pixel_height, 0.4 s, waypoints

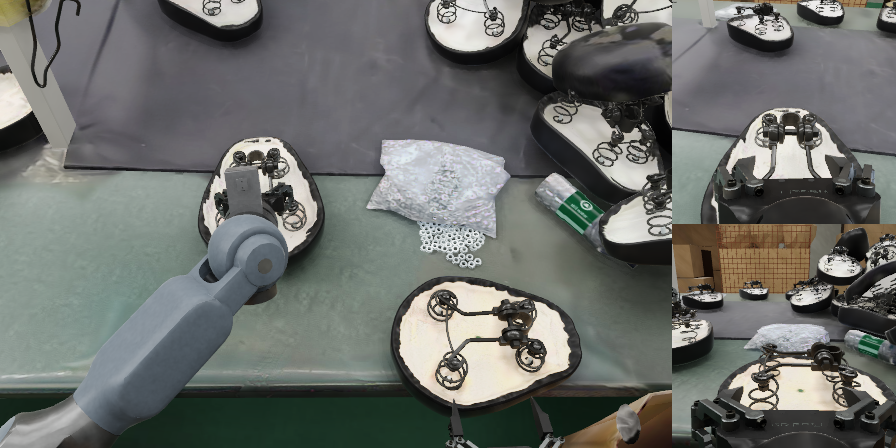R 212 815 261, -3 28 96, 100 1 3, 103. L -135 810 616, -9 60 80, 99 -1 13, 77. Camera 944, 0 83 56, 100 0 0

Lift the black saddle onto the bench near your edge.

L257182095497495501501
